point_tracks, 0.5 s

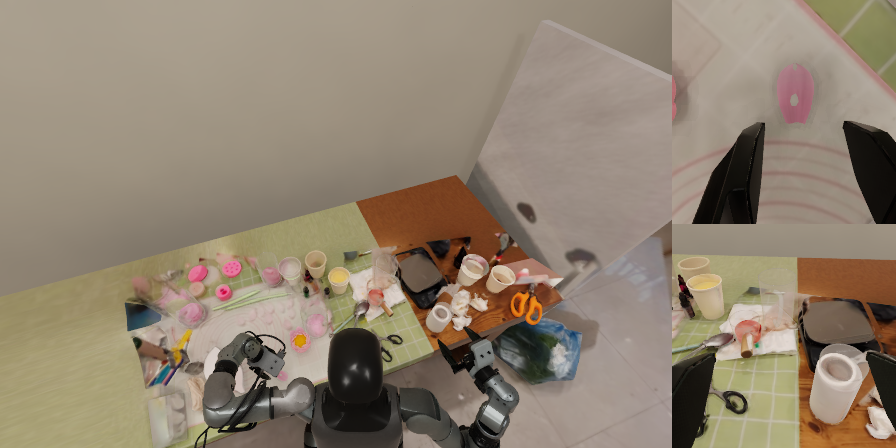R 325 311 833, -38 -55 75, 92 -30 25, 82. L -199 463 958, 35 72 60, -49 69 -54, 45. Camera 1085, -1 -62 -78
0: (486.7, 376.8, 0.743)
1: (438.5, 344.0, 0.820)
2: (468.9, 329.5, 0.846)
10: (253.8, 352.3, 0.887)
11: (267.0, 379.9, 0.941)
12: (279.3, 360.5, 0.976)

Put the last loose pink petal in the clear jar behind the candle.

10: (260.2, 356.4, 0.905)
11: (271.9, 383.7, 0.958)
12: (284.6, 364.7, 0.993)
